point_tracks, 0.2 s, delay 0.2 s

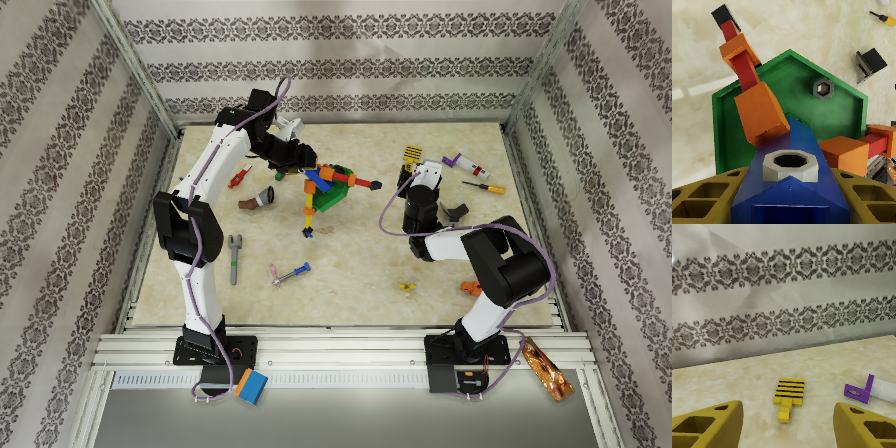R 220 -141 969, 19 -81 55, 98 21 -3, 47. L -74 -142 935, 67 28 69, 74 -12 -66, 38. Camera 966, -2 -49 -87
0: (416.6, 206.1, 0.904)
1: (407.5, 167.4, 0.970)
2: (432.5, 172.7, 0.969)
10: (269.4, 147.8, 0.852)
11: (314.9, 165.3, 0.915)
12: (299.1, 170.4, 0.954)

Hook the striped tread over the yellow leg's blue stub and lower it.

0: (416.6, 206.2, 0.904)
1: (407.4, 167.4, 0.970)
2: (432.6, 172.8, 0.969)
10: (283.5, 159.3, 0.820)
11: (315.8, 190.2, 0.899)
12: (311.3, 187.3, 0.912)
